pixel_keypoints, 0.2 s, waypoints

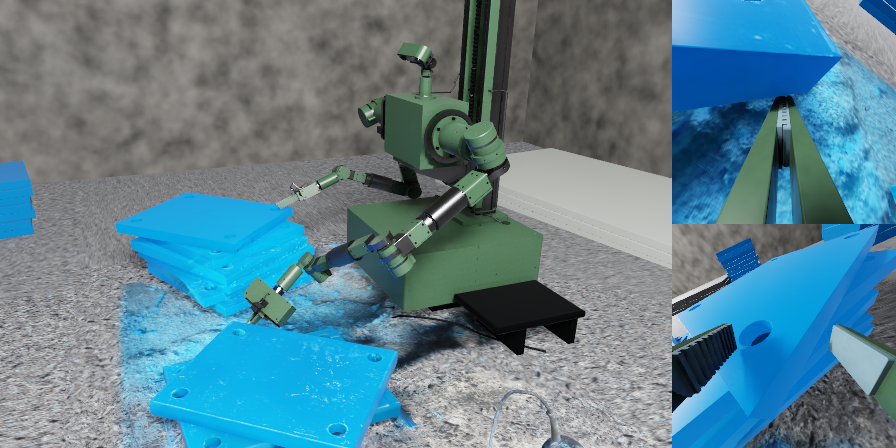R -215 -74 2307, -87 46 -18, -21 -3 98, 86. L -274 320 1764, -64 75 -18, -73 -51 45, 0. Camera 965, 0 -94 -34

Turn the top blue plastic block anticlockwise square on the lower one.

R472451500447472503444472498 L437611503409654505413660505
